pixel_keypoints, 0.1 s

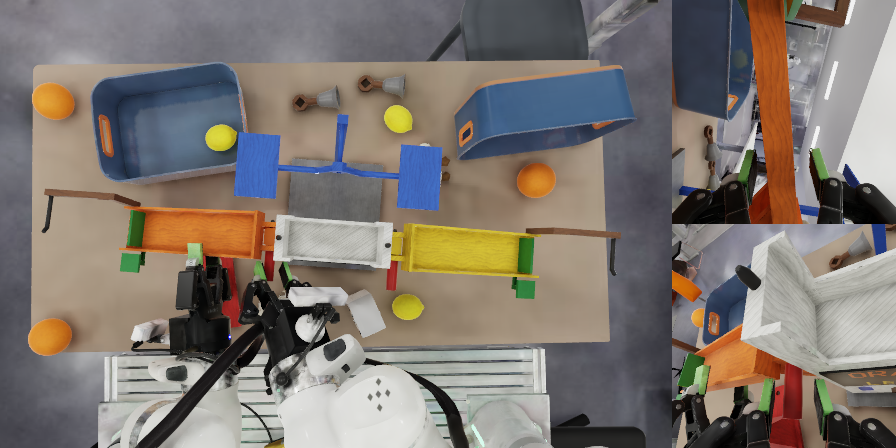R -103 76 715, -33 -71 62, 86 6 51, 34. L -217 39 733, -7 -99 8, -20 -6 -98, 46. Camera 931, 2 -3 -100

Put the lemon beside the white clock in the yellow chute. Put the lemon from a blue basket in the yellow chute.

R460687479422586479456586484 L373645500360535503378536497
